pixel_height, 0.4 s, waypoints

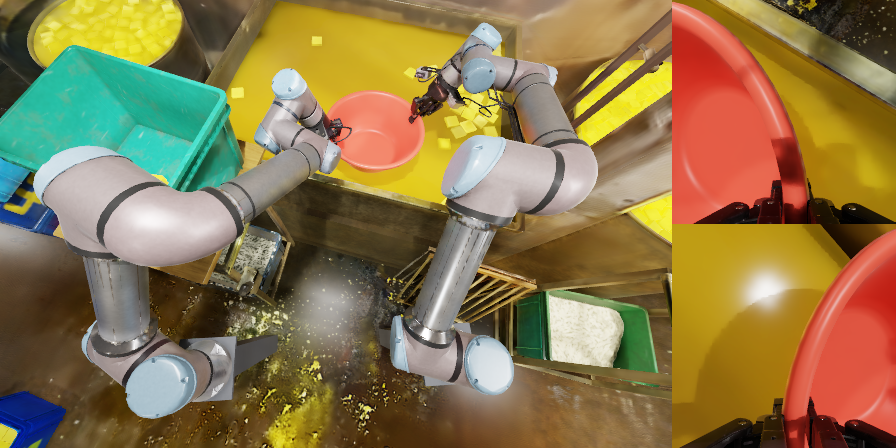R 303 774 684, -38 92 -9, -87 -39 -32, 18. L 5 775 578, 36 92 16, -88 39 -29, 17. Camera 953, 2 94 34, 100 -3 0

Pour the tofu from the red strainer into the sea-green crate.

R414124149500500500482 L334147149500500500483
